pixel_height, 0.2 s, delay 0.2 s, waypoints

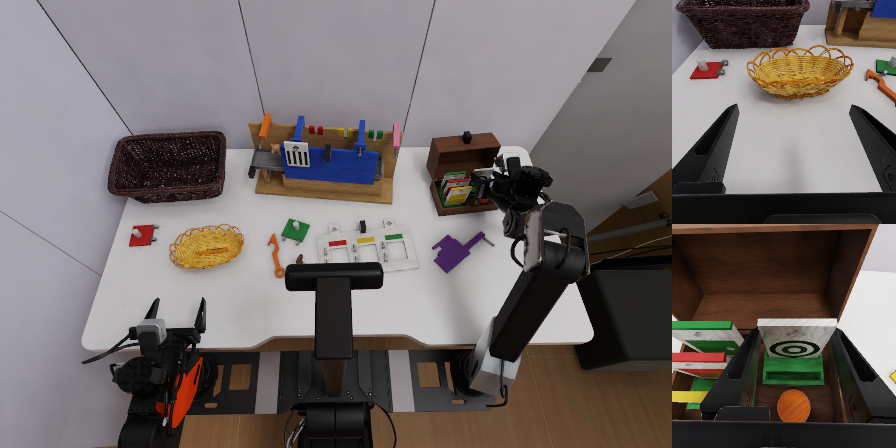R 403 775 601, -13 42 90, 99 3 13, 56. L -337 759 239, -3 14 99, 100 -1 3, 94. Camera 855, 0 87 50, 100 0 0

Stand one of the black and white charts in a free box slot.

R483175078499500498459
